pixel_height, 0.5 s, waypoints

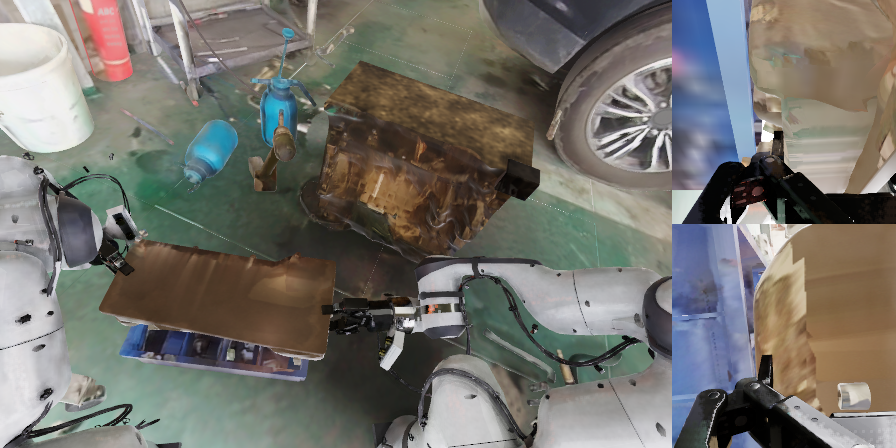R 65 754 276, -100 1 -8, -2 -100 7, 85. L -377 758 350, 82 -5 -57, -1 -100 7, 68. Camera 920, 11 80 59, 99 -14 0

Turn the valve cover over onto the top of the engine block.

R322305232516499498467 L123263233515500498476
